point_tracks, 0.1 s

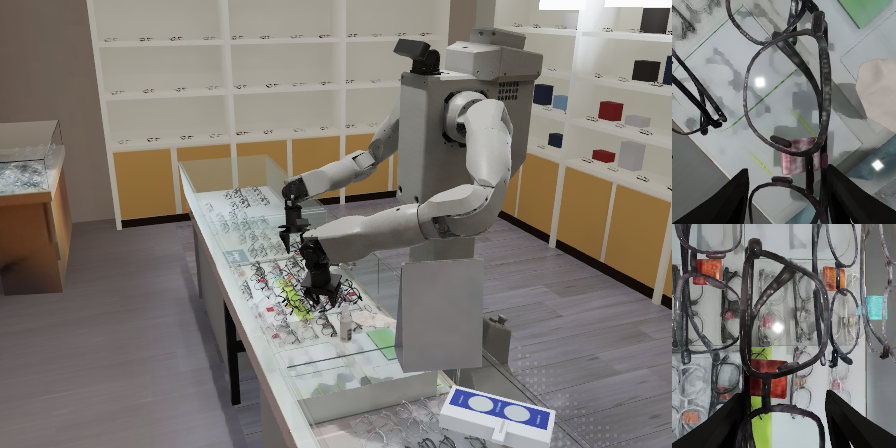R -141 93 2115, 8 99 -8, -94 4 -35, 51. L -29 229 1748, 14 80 59, 94 9 -34, 47. Camera 877, 0 -94 -34
0: (293.5, 216.7, 2.125)
1: (305.6, 250.0, 2.127)
2: (286.1, 251.2, 2.103)
10: (319.5, 272.0, 1.678)
11: (336.6, 304.6, 1.737)
12: (315.2, 301.5, 1.760)

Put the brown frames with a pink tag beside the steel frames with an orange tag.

0: (293.0, 215.8, 2.125)
1: (304.9, 249.1, 2.127)
2: (286.5, 250.4, 2.103)
10: (319.1, 271.2, 1.675)
11: (335.4, 303.7, 1.736)
12: (315.2, 300.7, 1.757)
